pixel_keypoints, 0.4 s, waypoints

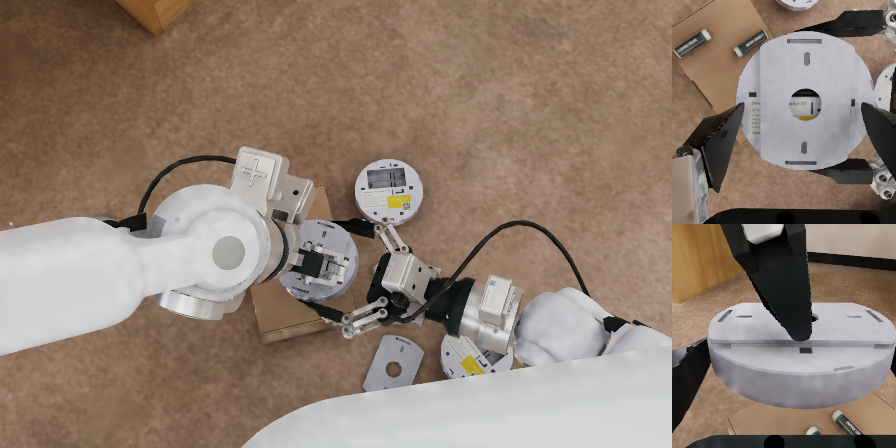R -28 42 1011, -92 -28 27, 35 -89 28, 97. L -29 38 985, 27 11 96, 92 28 -29, 78. Camera 1192, 0 -30 -95

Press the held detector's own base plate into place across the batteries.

R572600499462590492488520506 L433536441509550449437517447
